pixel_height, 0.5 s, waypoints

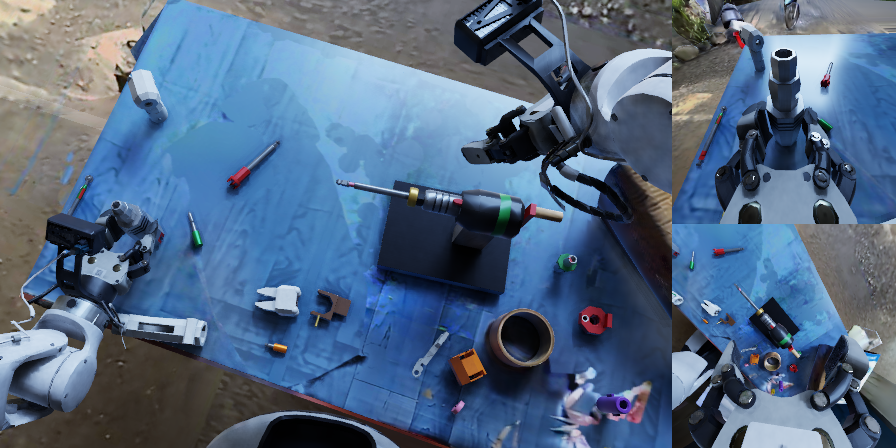R 183 497 275, -21 87 45, 80 -11 59, 119. L -308 788 256, 28 27 92, 96 0 -29, 44. Camera 857, 0 95 31, 100 0 0

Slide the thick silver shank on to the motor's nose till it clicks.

R512119360500500500501 L144214098497500489456
